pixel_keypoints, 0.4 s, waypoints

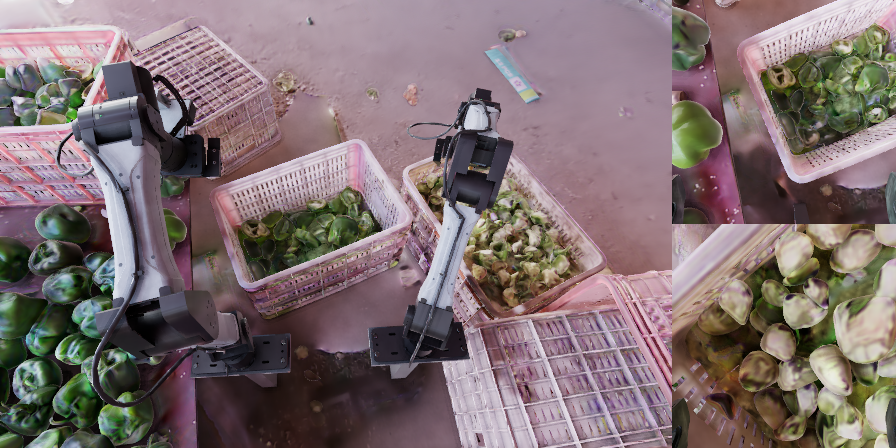R 345 -170 1076, 7 34 94, 97 19 -15, 97. L -268 -108 692, -1 4 100, 100 -4 1, 98. Camera 1202, -2 -51 -86

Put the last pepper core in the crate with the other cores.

R630380505597409504641420504 L326391500
